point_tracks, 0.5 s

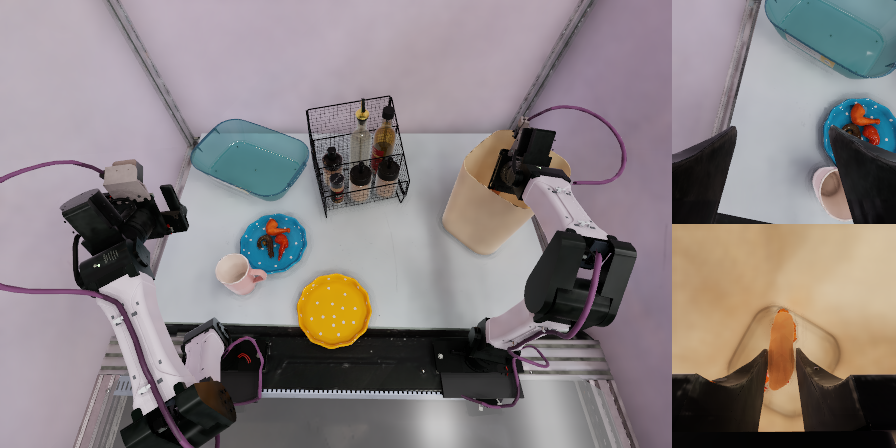R 437 -112 859, 24 -26 94, 95 26 -18, 25. L -380 -28 700, -12 -54 83, 99 -14 5, 85. Camera 849, -3 -51 -86
0: (511.3, 189.0, 0.746)
1: (490.6, 180.2, 0.863)
2: (508.0, 184.1, 0.855)
10: (140.7, 243.9, 0.600)
11: (186.4, 207.9, 0.703)
12: (137.4, 214.5, 0.697)

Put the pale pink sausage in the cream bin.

0: (511.2, 189.2, 0.746)
1: (486.3, 179.6, 0.865)
2: (512.0, 185.4, 0.853)
10: (140.7, 243.9, 0.600)
11: (186.5, 207.9, 0.703)
12: (137.3, 214.5, 0.697)
